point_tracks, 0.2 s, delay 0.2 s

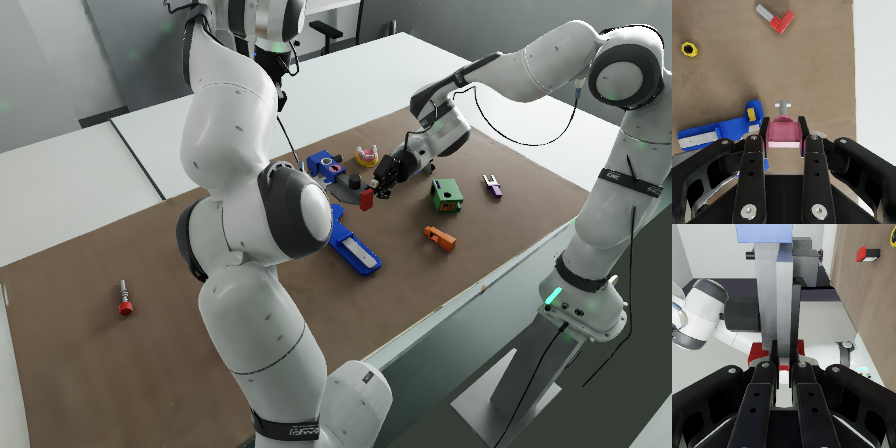R 80 -76 995, -63 53 -56, -1 72 70, 9. L -159 -257 950, -21 63 75, -44 -74 50, 30. Camera 868, 0 -71 -70
0: (396.6, 169.6, 1.062)
1: (369.6, 187.7, 0.985)
2: (368.8, 197.1, 1.005)
10: (271.5, 64.5, 0.860)
11: (263.1, 105.9, 0.962)
12: (270.9, 119.1, 0.937)

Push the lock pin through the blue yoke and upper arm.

0: (396.7, 169.5, 1.062)
1: (369.5, 189.2, 0.988)
2: (369.0, 195.6, 1.002)
10: (284.6, 62.7, 0.865)
11: (286.5, 109.2, 0.962)
12: (290.5, 113.7, 0.951)
